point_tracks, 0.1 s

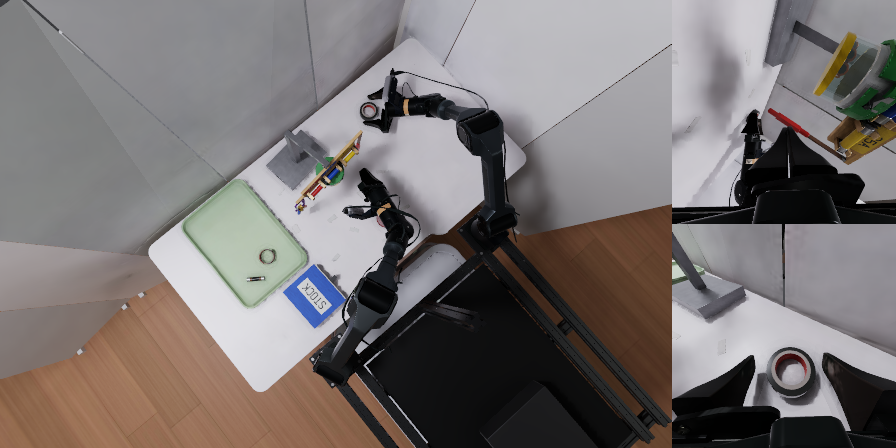R 112 -385 1323, -86 -8 51, 18 -97 14, 87. L 84 -153 1181, -43 -82 38, -55 -10 -83, 0. Camera 1284, 0 -14 -99
0: (402.7, 107.4, 1.262)
1: (366.5, 124.8, 1.315)
2: (371.7, 95.3, 1.331)
10: (382.7, 204.9, 1.135)
11: (362.1, 172.4, 1.173)
12: (365.3, 173.8, 1.189)

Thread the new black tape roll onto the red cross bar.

0: (403.0, 107.3, 1.271)
1: (366.7, 124.3, 1.323)
2: (372.2, 94.5, 1.338)
10: (382.6, 204.9, 1.135)
11: (362.0, 172.4, 1.173)
12: (365.3, 173.8, 1.189)
